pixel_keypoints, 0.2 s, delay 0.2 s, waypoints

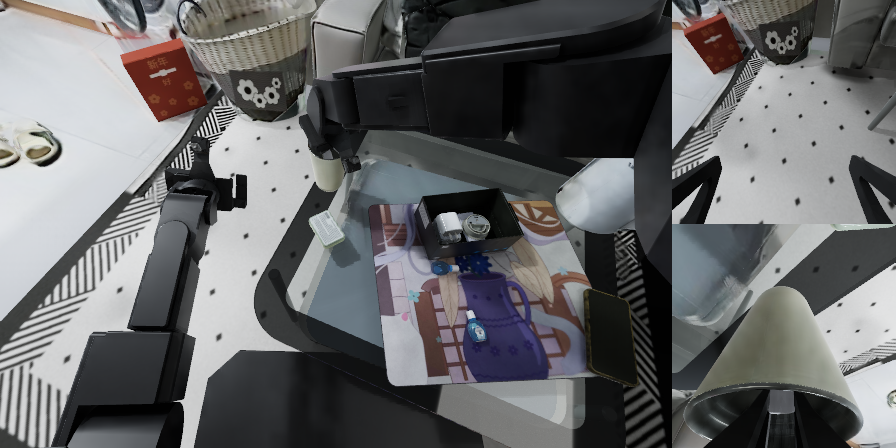R -23 -164 638, -14 26 96, -89 38 -23, 16. L -256 -98 637, -10 -46 88, 99 8 15, 99. Base. Camera 581, 2 -49 -87

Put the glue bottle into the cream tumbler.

R498335501497383500485389502 B500500500
